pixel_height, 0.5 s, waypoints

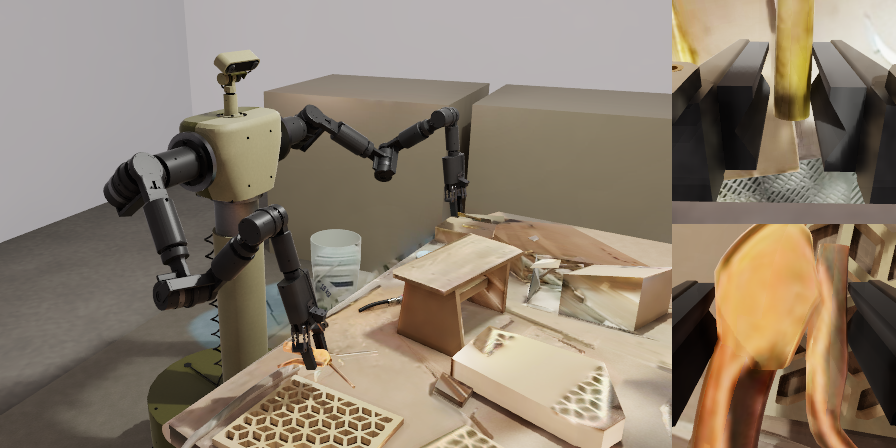R -44 783 1257, 26 96 -11, -39 0 -92, 50. L 431 736 2157, 10 99 -10, -69 0 -72, 16. Base. Camera 876, 0 34 94, 100 0 0

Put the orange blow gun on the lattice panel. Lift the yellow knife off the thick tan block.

R285404083499505500457 L450222144499547500484 B500500499
